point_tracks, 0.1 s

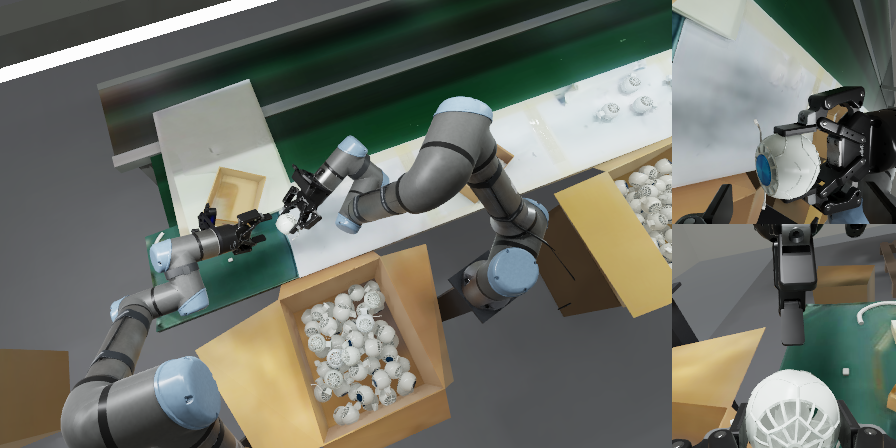R -148 1 1246, -66 72 24, -57 -68 46, 61. L -198 8 1203, 76 -24 61, 31 -69 -66, 87. Camera 1379, 0 -31 -95
0: (312.5, 195.2, 1.217)
1: (294.0, 233.6, 1.227)
2: (280.1, 215.3, 1.264)
10: (230.3, 237.3, 1.130)
11: (271.7, 213.6, 1.167)
12: (264.3, 238.9, 1.238)

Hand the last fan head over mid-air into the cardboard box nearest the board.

0: (312.5, 195.1, 1.217)
1: (290.4, 228.9, 1.236)
2: (283.5, 219.8, 1.255)
10: (233.6, 237.6, 1.134)
11: (274.9, 214.1, 1.172)
12: (267.5, 239.4, 1.242)
